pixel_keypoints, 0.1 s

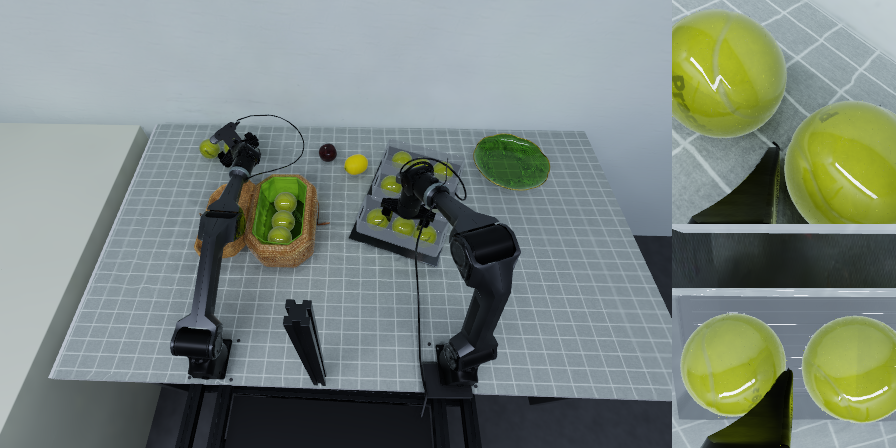R 196 -8 1001, 6 44 90, 93 30 -20, 77. L -350 -266 1225, -39 -29 87, 77 -62 14, 84. Camera 934, -1 -52 -86

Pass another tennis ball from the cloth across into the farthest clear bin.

R575460491551483493588500491 L405393501408380499393396504
